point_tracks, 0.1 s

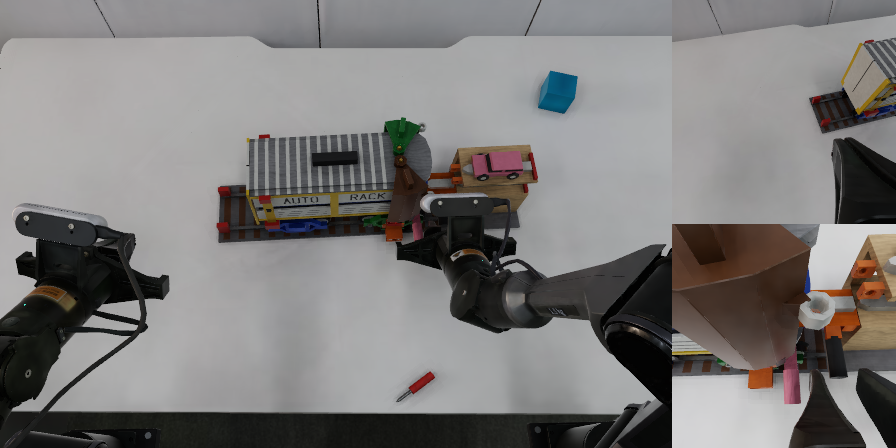R 164 7 825, -3 -37 93, 100 -5 2, 31. L -254 24 654, 14 -45 88, 98 16 -8, 0. Camera 845, -1 -38 -92
0: (464.2, 262.7, 0.713)
1: (427.8, 229.2, 0.824)
2: (460.9, 227.7, 0.825)
10: (66.9, 301.1, 0.548)
11: (132.7, 245.5, 0.653)
12: (116.8, 242.8, 0.655)

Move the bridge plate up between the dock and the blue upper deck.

0: (463.1, 258.4, 0.720)
1: (428.1, 224.2, 0.831)
2: (460.3, 222.9, 0.831)
10: (66.9, 301.1, 0.548)
11: (132.6, 245.5, 0.653)
12: (116.8, 242.8, 0.655)
